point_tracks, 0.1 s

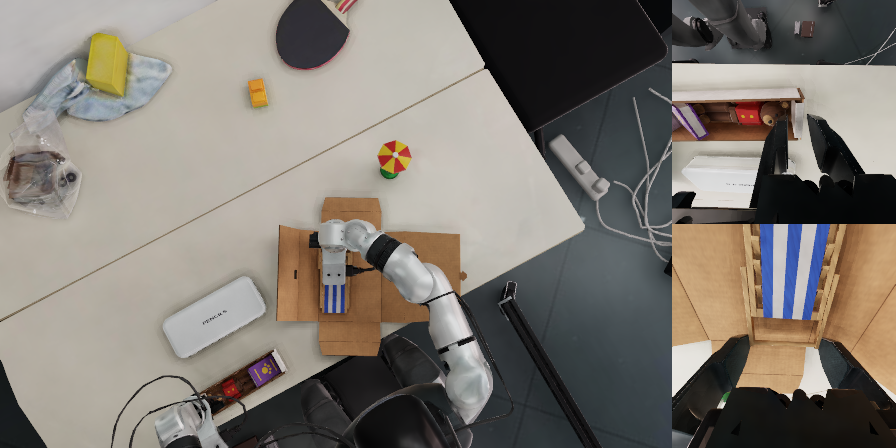R -1 34 1335, 1 7 100, -100 -2 1, 70. L -261 362 1279, 1 14 99, -86 51 -7, 21. Camera 1354, 0 -14 -99
0: (335.0, 237.3, 1.215)
1: (357.3, 240.6, 1.334)
2: (314.0, 239.8, 1.335)
10: (190.9, 415.2, 1.160)
11: (195.8, 411.6, 1.277)
12: (213.8, 400.6, 1.280)

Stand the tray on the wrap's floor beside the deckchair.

0: (335.6, 237.9, 1.222)
1: (355.1, 241.4, 1.341)
2: (317.9, 240.7, 1.343)
10: (190.9, 414.9, 1.165)
11: (195.3, 410.8, 1.282)
12: (213.4, 399.6, 1.285)
